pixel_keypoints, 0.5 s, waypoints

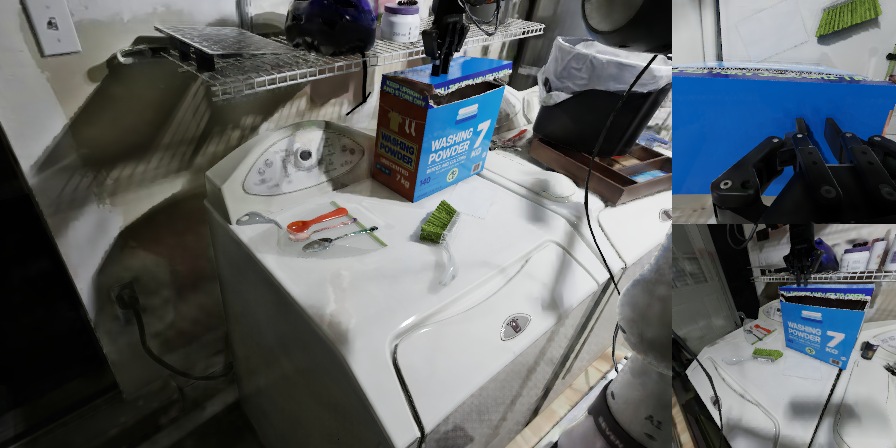R 232 -343 908, 0 82 58, -76 38 -53, 21. Camera 539, 3 -82 -57

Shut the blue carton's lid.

R611199505606286502597290505
